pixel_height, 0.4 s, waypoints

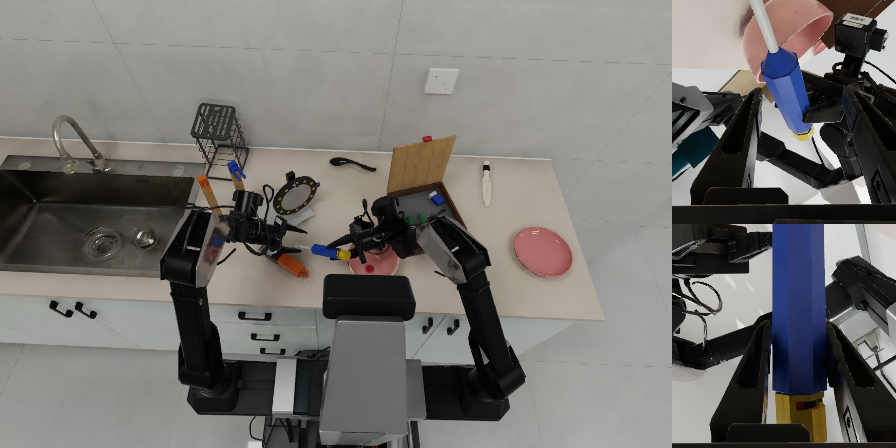R 7 905 477, -95 22 -24, 31 81 -49, 29. L -85 902 509, 83 54 13, 29 -63 72, 47. Camera 1051, 1 85 53, 100 -2 0

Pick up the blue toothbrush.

R333252146500500500471 L304245145475492497501
